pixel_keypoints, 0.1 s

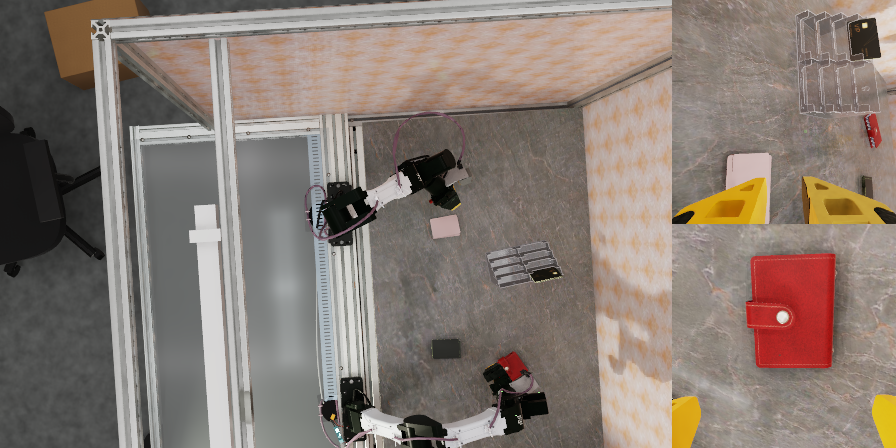R 504 479 1906, 18 -14 97, 56 83 2, 92. L 354 -67 1881, 70 46 55, 15 66 -74, 18. Camera 2000, 2 0 -100

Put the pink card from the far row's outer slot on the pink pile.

R670762500655713500678762500 L594436496620474497616461497
